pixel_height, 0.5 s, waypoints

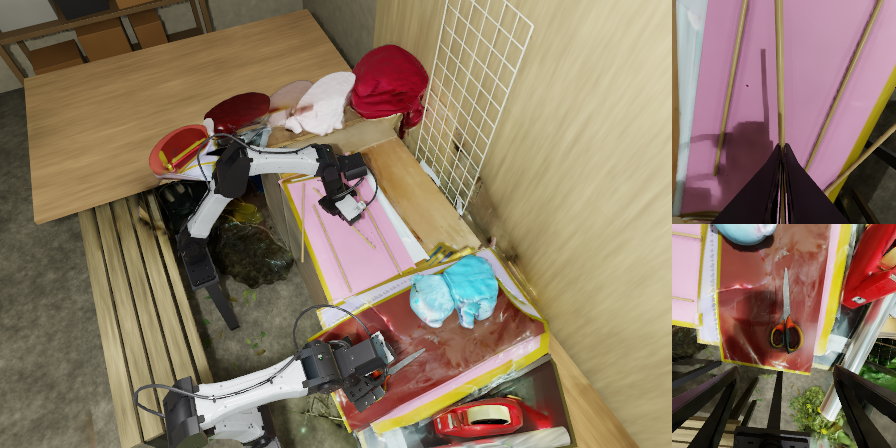R 58 1008 260, 35 91 22, 53 0 -85, 98. L 20 1103 758, 21 97 -12, -77 9 -63, 5. Camera 1195, 0 83 55, 100 0 0

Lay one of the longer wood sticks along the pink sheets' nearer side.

R362373187500500500501 L366241093485381494495
